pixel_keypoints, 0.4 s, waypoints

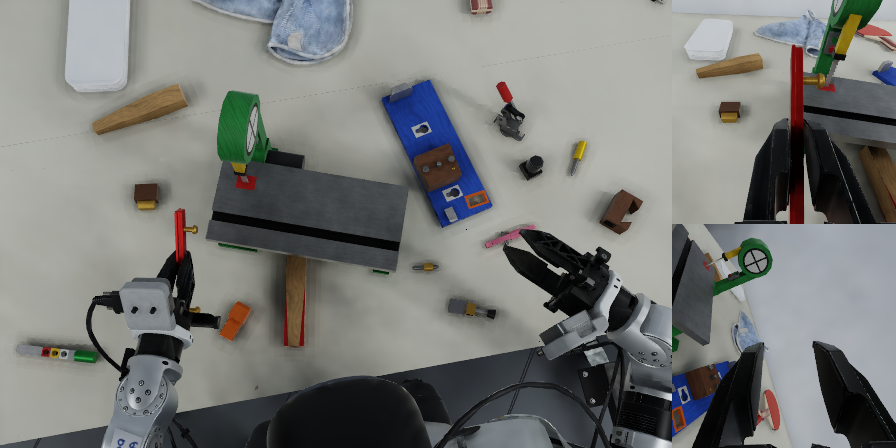R 200 23 746, -82 -56 6, 27 -48 -84, 32. L -185 43 825, 10 -85 52, 99 5 -10, 8. Camera 926, 0 -26 -97

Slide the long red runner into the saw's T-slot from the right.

R734556435622534490617505494 L347665477426561471413546473
